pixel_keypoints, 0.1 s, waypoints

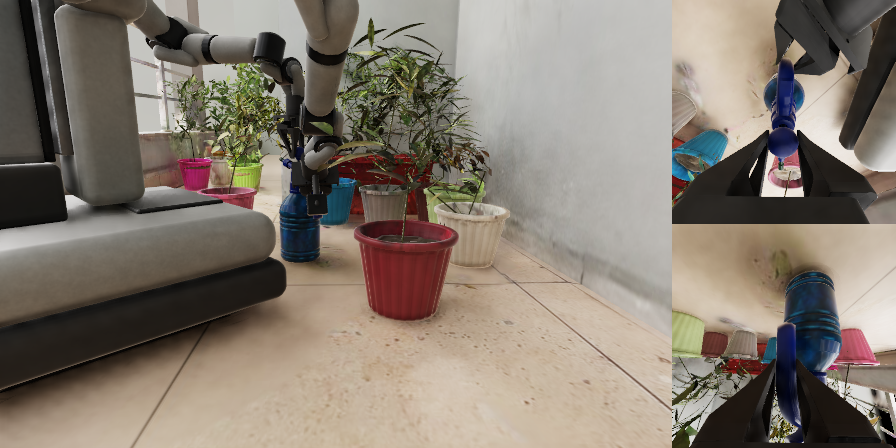R -46 -65 962, 0 53 84, -100 6 -4, 22. L -93 -173 998, -1 97 23, -73 15 -67, 34. Camera 330, 0 -97 -23

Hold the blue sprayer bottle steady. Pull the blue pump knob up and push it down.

R478408500485458500476459501 L462327502460403513466403491
